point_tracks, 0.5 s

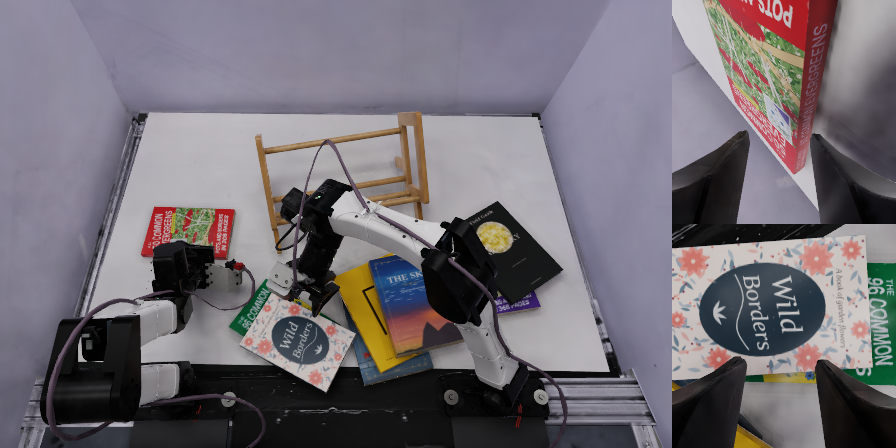R -65 157 891, -39 88 26, -85 -45 27, 52. L -344 67 1023, -3 -37 93, -4 93 37, 44. Camera 953, 0 -51 -86
0: (326.1, 250.8, 0.860)
1: (318.1, 313.4, 0.881)
2: (287.4, 294.9, 0.900)
10: (166.1, 279.6, 0.912)
11: (184.2, 266.8, 1.035)
12: (181.8, 240.9, 1.011)

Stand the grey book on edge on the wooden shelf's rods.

0: (326.1, 250.7, 0.860)
1: (317.8, 313.2, 0.881)
2: (287.4, 294.9, 0.900)
10: (162.7, 280.4, 0.891)
11: (185.8, 267.4, 1.015)
12: (183.3, 240.7, 0.991)
